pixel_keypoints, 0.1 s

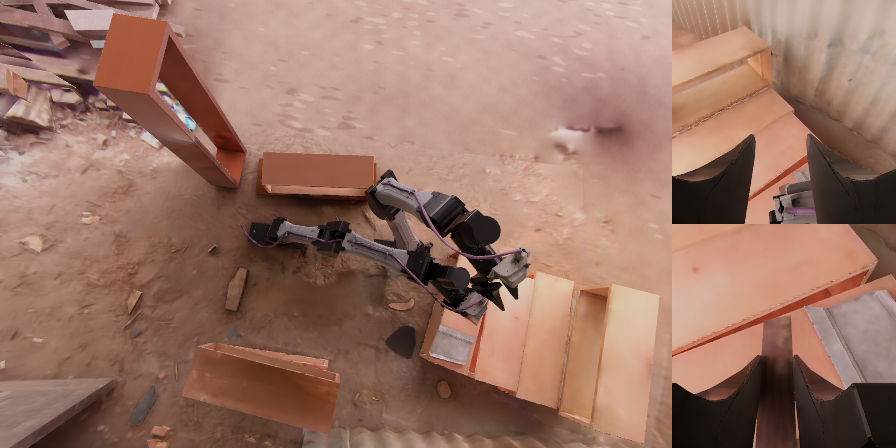R 395 266 1092, 69 70 18, -68 72 -17, 23. L 390 173 827, 59 80 -13, -81 57 -15, 39. Camera 1340, 0 -23 -97

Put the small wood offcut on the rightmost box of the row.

R605593531631626536627634540 L638550500663625501680603499
